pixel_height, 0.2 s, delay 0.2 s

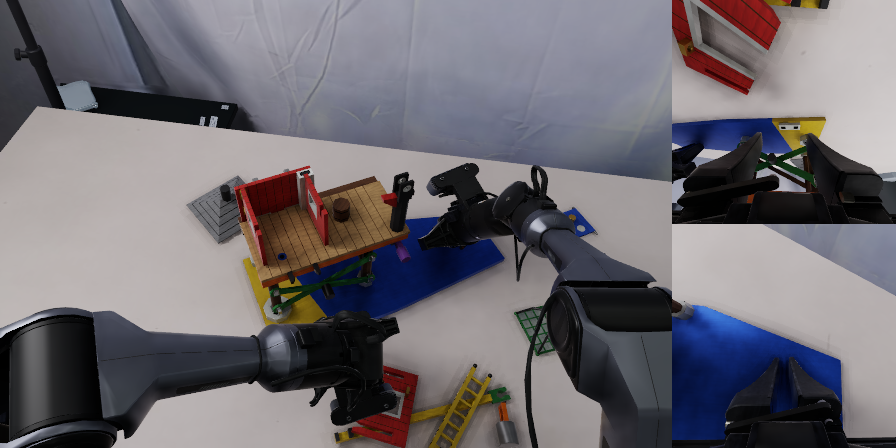R 185 711 536, -29 83 48, 88 2 48, 11. L -9 665 310, -12 87 47, -96 2 -29, 58. Camera 734, 0 79 61, 100 0 0

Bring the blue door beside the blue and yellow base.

R445208061509500501501 L320328078502490500501
